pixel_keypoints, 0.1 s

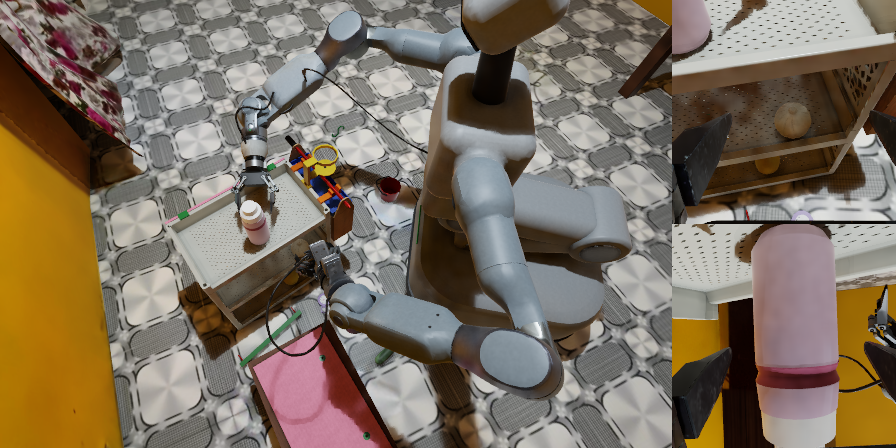R -227 -32 1067, 5 98 -17, 100 -5 3, 87. L -73 71 1077, -37 -36 86, 89 -39 22, 87. Camera 1366, 0 -50 -87

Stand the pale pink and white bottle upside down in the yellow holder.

R419430498400493498441490499 L489566500492525501456549499
